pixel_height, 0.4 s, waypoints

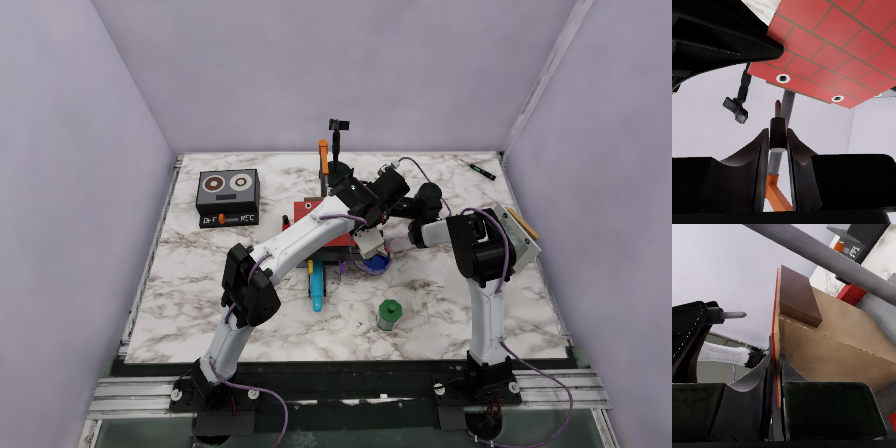R 61 794 566, -99 -8 10, -3 90 44, 5. L 30 718 557, -11 79 61, -85 24 -47, 15. Camera 954, 1 83 56, 100 -2 0

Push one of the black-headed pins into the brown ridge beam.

R354214160501501498495 L342202215497501501485
